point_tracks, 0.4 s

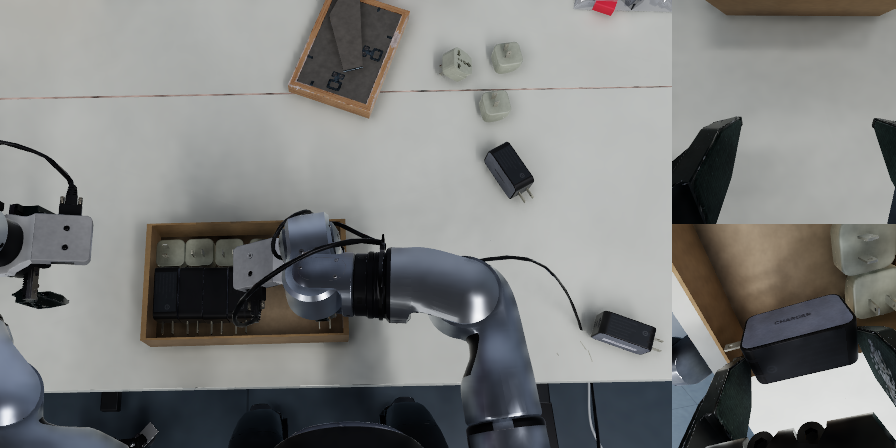R -15 73 863, 7 33 94, -3 -94 34, 66. L -312 50 831, 26 29 92, 3 95 -31, 72. Camera 917, 0 -31 -95
0: (313.4, 255.7, 0.750)
1: (324.6, 320.4, 0.849)
2: (322.7, 250.7, 0.877)
10: (-8.5, 238.9, 0.720)
11: (60.5, 307.2, 0.816)
12: (67.6, 229.3, 0.845)

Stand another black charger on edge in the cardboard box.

0: (314.6, 260.0, 0.771)
1: (326.0, 317.5, 0.871)
2: (324.6, 257.8, 0.896)
10: (-8.4, 238.8, 0.720)
11: (60.4, 307.0, 0.817)
12: (67.5, 229.4, 0.845)
